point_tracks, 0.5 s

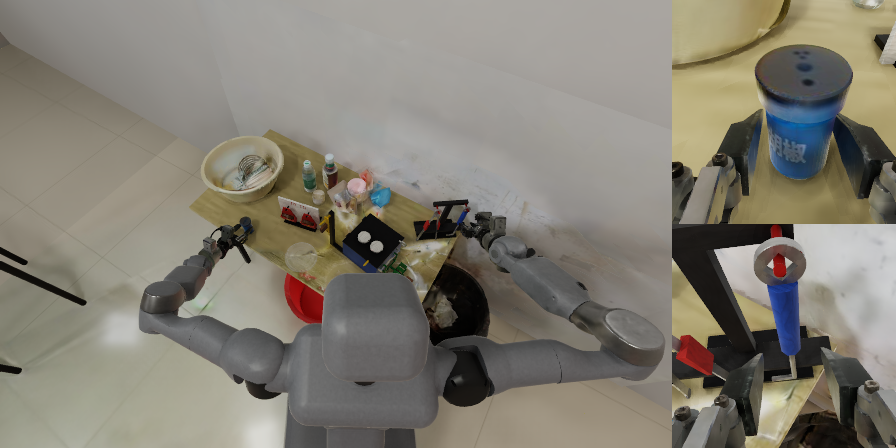R 494 1 1279, -6 -27 96, 100 -7 4, 41. L -387 9 1454, 41 -53 74, 90 38 -23, 46. Camera 1292, -1 -51 -86
0: (480.8, 233.8, 1.164)
1: (458.0, 224.9, 1.278)
2: (473.8, 223.8, 1.280)
10: (228.6, 241.9, 1.365)
11: (253.0, 229.1, 1.446)
12: (240.3, 223.3, 1.461)

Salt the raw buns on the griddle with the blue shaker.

0: (480.8, 233.8, 1.164)
1: (457.9, 224.9, 1.278)
2: (473.9, 223.7, 1.280)
10: (230.0, 239.9, 1.328)
11: (253.0, 225.8, 1.412)
12: (242.5, 219.6, 1.416)
